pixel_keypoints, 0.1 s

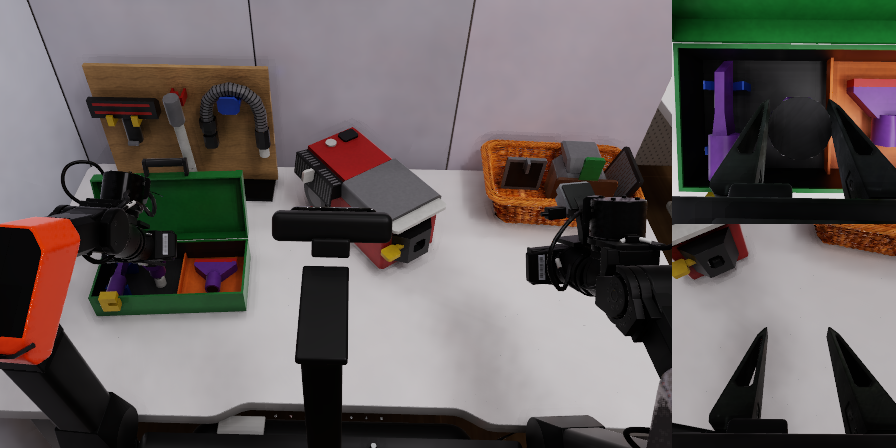R 307 45 866, -11 -17 98, 99 -10 9, 42. L -322 53 1039, -1 15 99, 100 -4 2, 40. Camera 859, 0 -70 -71

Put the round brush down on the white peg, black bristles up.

R752577500687549500731543500 L294535500331545500305546501
